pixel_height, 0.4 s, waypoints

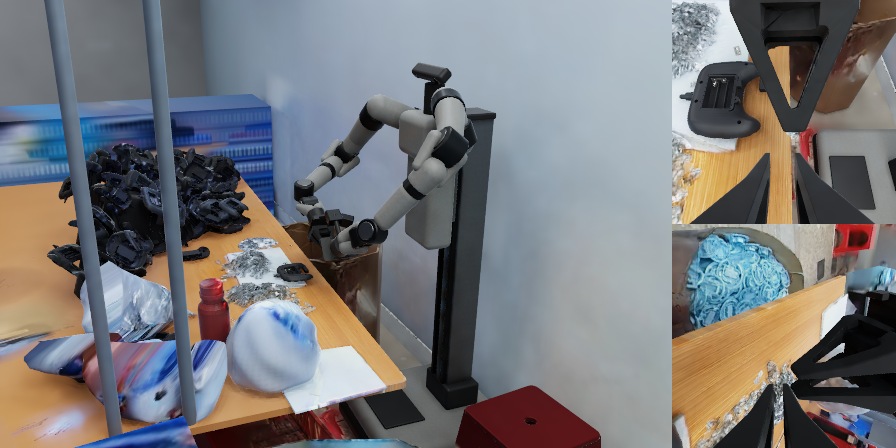R -23 717 1748, 30 56 -77, 19 -83 -52, 5. L -16 717 1708, -29 56 78, 94 1 35, 15. Camera 832, 0 34 94, 100 0 0

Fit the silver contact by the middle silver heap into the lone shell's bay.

R305249097540506516495 L304256096501505501491
